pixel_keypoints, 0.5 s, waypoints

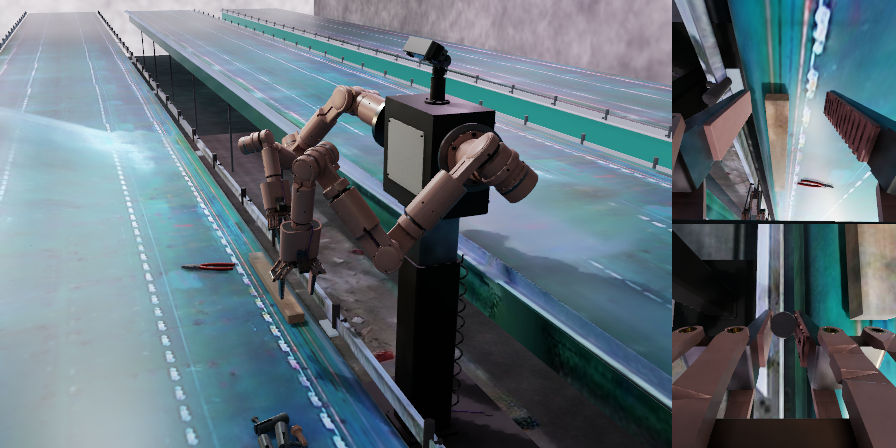R -154 58 2127, 17 98 -14, -94 12 -32, 19. L -92 158 1634, -9 82 56, -94 12 -32, 63. Camera 819, 0 -94 -34

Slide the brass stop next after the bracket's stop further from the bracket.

R443471500460527502438531498 L464540500441606499478598501
